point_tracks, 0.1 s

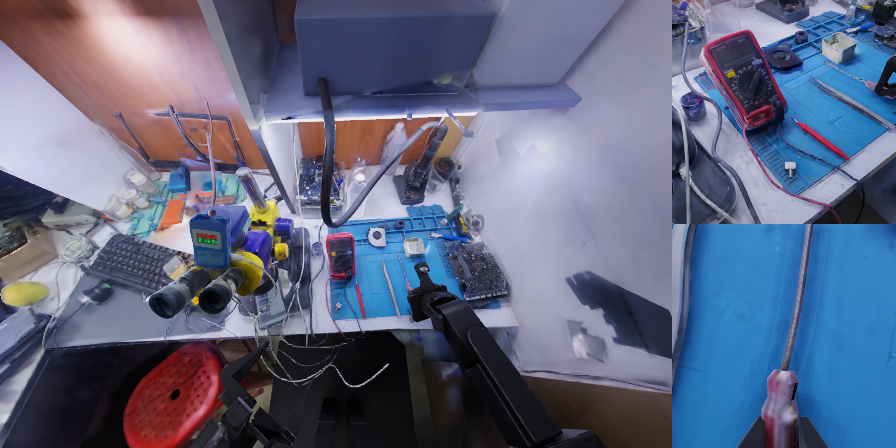R 221 198 613, -14 2 99, 96 -26 14, 13. L -89 251 377, 53 -52 68, 83 48 -28, 100. Base. Camera 654, 0 -51 -86
0: (438.7, 308.3, 0.494)
1: (407.6, 294.5, 0.611)
2: (418.0, 291.1, 0.615)
10: (226.6, 449.6, 0.296)
11: (312.8, 389.6, 0.360)
12: (261.0, 344.6, 0.394)
base: (0.000, 0.000, 0.000)

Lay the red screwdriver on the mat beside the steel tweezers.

0: (438.7, 308.6, 0.495)
1: (409.7, 294.2, 0.612)
2: (416.0, 292.1, 0.615)
10: (226.5, 449.4, 0.296)
11: (312.7, 389.5, 0.361)
12: (261.0, 344.5, 0.395)
